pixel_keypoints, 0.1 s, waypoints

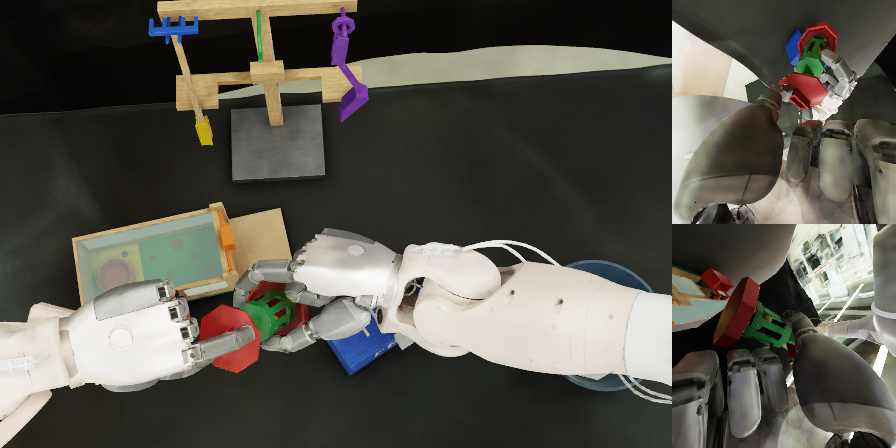R -85 109 893, -78 53 34, 55 83 -4, 42, tips -49 -72 201, -47 -125 200, -22 -78 97, -3 -80 91, 16 -86 80. L -118 121 816, 49 5 87, 75 -54 -39, 31, tips -45 77 196, -44 119 197, -25 79 98, -3 80 94, 15 86 83. Camera 1055, 0 -32 -95

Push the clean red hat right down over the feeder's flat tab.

R508563499413621499434669500l500500500 L306692506399663509376687501i500500500
